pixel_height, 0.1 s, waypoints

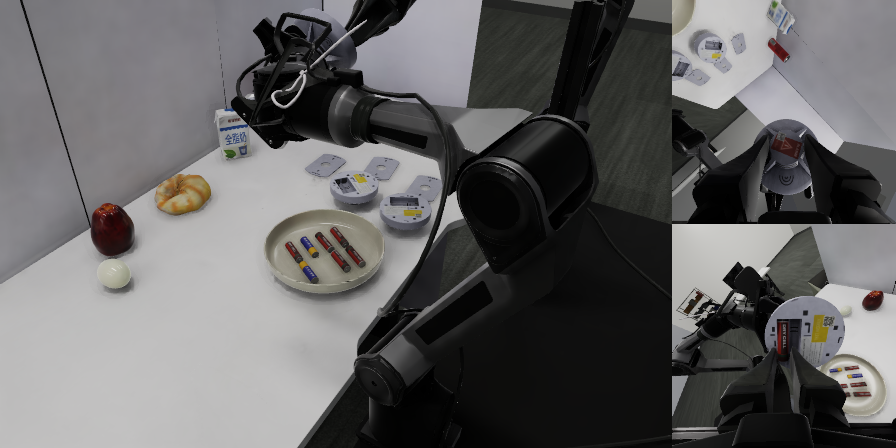R 20 253 740, -61 41 -67, -40 57 72, 15. L -36 276 723, 7 18 98, -69 -70 18, 43. Camera 651, 0 60 80, 100 1 0

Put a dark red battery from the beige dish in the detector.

R353036400500499499506 L309058376501499498477
